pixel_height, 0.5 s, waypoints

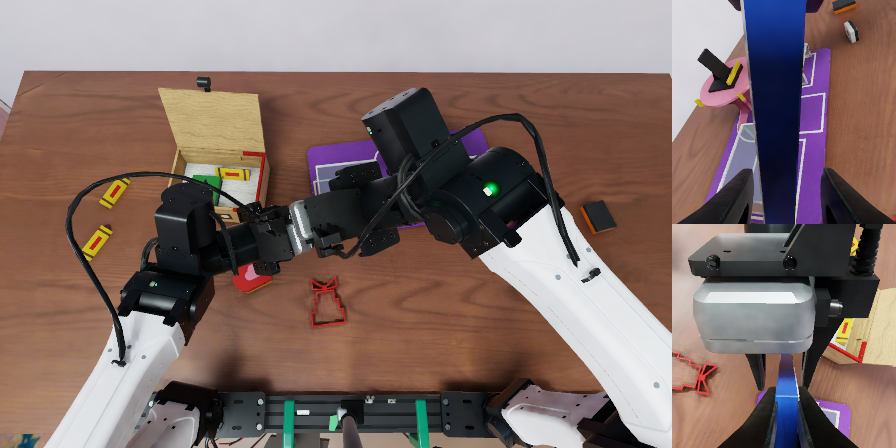R -12 487 188, -67 73 10, -28 -38 88, 9. L -39 564 211, 81 39 43, 28 40 -87, 32. Camera 793, 1 94 35, 100 -1 0

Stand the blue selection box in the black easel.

R323220306500500500491 L306223228499499500496
